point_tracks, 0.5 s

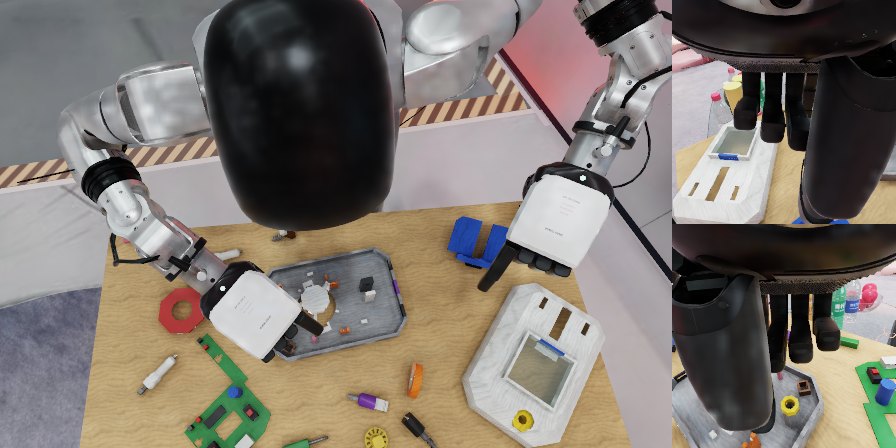R -71 133 633, 17 16 97, 81 54 -23, 70, tips 9 65 198, -10 193 197, -14 78 131, -32 80 122, -51 87 115. L 250 36 596, -23 11 97, 58 -78 23, 105, tips -41 -54 175, -68 -221 172, -50 -79 119, -66 -79 108, -83 -84 96. Camera 895, 0 -40 -92
0: (263.7, 314.3, 0.516)
1: (267.9, 293.4, 0.643)
2: (313.4, 327.7, 0.622)
3: (0.009, 0.065, 0.198)
4: (-0.010, 0.193, 0.197)
5: (-0.014, 0.078, 0.131)
6: (-0.032, 0.080, 0.122)
7: (-0.051, 0.087, 0.115)
10: (572.2, 243.3, 0.480)
11: (527.3, 215.7, 0.611)
12: (486.0, 283.8, 0.582)
13: (-0.041, -0.054, 0.175)
14: (-0.068, -0.221, 0.172)
15: (-0.050, -0.079, 0.119)
16: (-0.066, -0.079, 0.108)
17: (-0.083, -0.084, 0.096)

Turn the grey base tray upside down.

0: (285.5, 308.9, 0.522)
1: (283.5, 292.1, 0.648)
2: (329.0, 323.1, 0.629)
10: (571.9, 243.4, 0.481)
11: (527.2, 215.7, 0.611)
12: (485.8, 283.9, 0.582)
